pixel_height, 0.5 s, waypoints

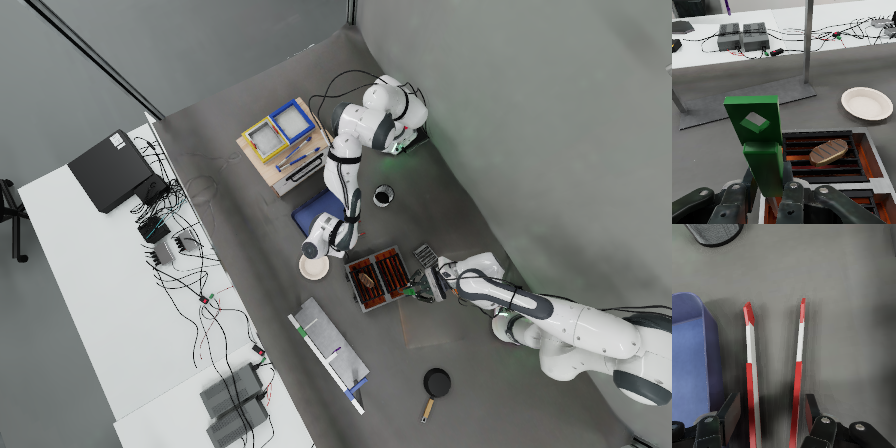R 30 1448 188, 37 89 25, 40 9 -91, 56. L 282 1246 -56, -74 60 -30, -37 2 93, 20. Camera 1479, 0 99 17, 100 0 0

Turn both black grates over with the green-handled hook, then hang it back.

R341237020499498502501 L408291233500500500480
